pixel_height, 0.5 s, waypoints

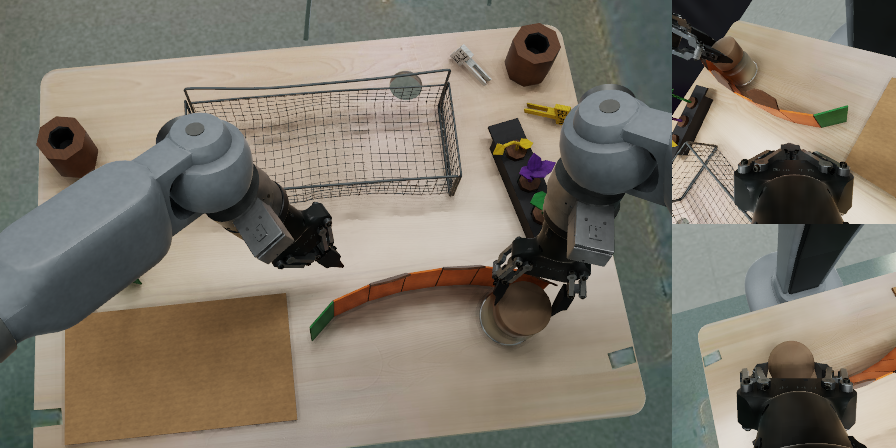R 237 994 236, -12 93 -34, -98 -5 21, 67. L 6 1014 298, 49 86 -10, -74 36 -58, 0. Camera 1077, 0 94 33, 100 0 0

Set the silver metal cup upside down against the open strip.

R524307080500500500523 L340264063
